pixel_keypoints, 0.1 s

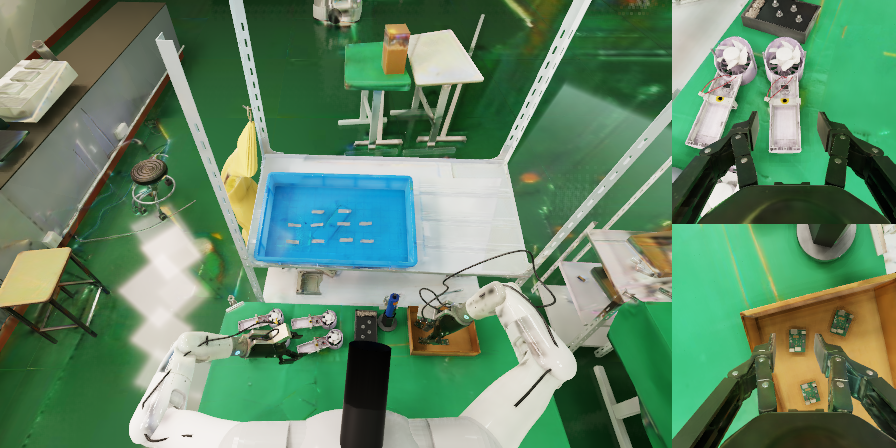R 324 407 1294, -31 52 79, 28 -75 60, 40. L -120 433 1265, 70 22 68, 33 74 -59, 61. Camera 1335, 1 -63 -78

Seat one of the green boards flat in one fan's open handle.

R606652506587676508589657503 L439682504470696506465668501
